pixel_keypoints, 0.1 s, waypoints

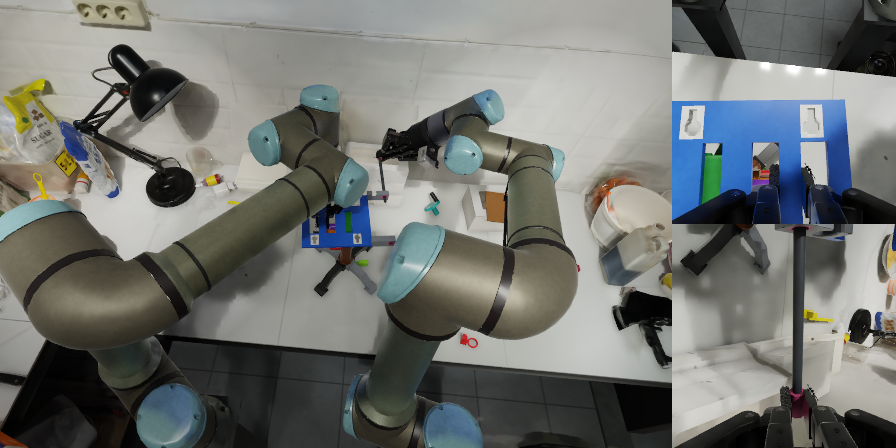R 124 -186 1062, -67 20 72, -73 -36 -58, 13. L -33 -7 953, -1 75 66, -100 1 -3, 19. Camera 1053, 2 -56 -83

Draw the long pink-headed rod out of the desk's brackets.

R581370505548395502543391508 L486435500482496501491496500
